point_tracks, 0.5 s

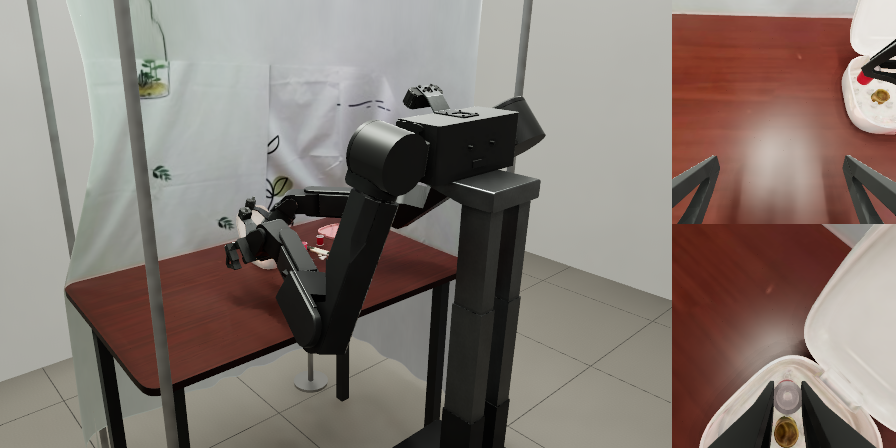R -225 61 1725, -60 73 33, 10 -34 93, 20. L -236 91 1542, -49 40 77, 77 -22 60, 97. Camera 699, 0 -94 -34
0: (282.2, 214.8, 1.686)
1: (257.3, 247.7, 1.707)
2: (260.3, 242.5, 1.744)
10: (263.9, 241.2, 1.449)
11: (264.4, 253.2, 1.577)
12: (225.9, 264.7, 1.506)

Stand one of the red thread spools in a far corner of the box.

0: (282.6, 218.8, 1.690)
1: (258.8, 251.1, 1.717)
2: (260.9, 247.5, 1.743)
10: (264.0, 241.3, 1.449)
11: (264.9, 253.1, 1.578)
12: (225.4, 264.9, 1.505)
